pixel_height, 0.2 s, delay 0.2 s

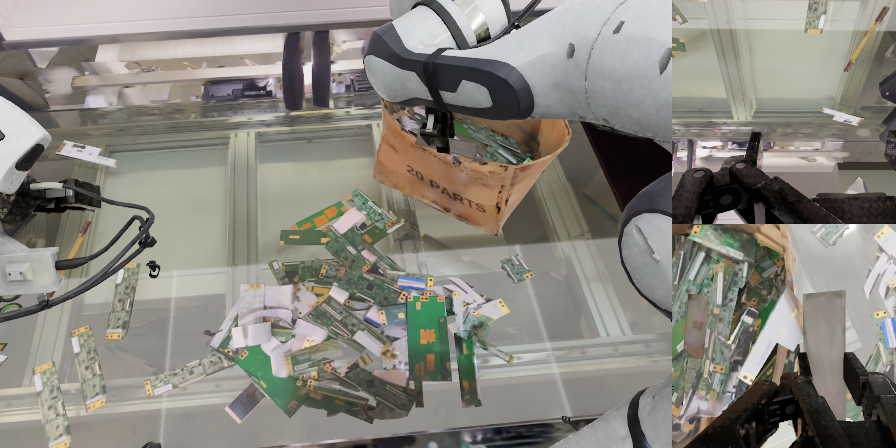R 184 687 617, 27 96 -5, -34 5 -94, 30. L -354 562 390, -5 88 47, -99 0 -10, 88. Camera 950, 0 84 55, 100 0 0

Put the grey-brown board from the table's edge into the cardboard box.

R468093265497511502470
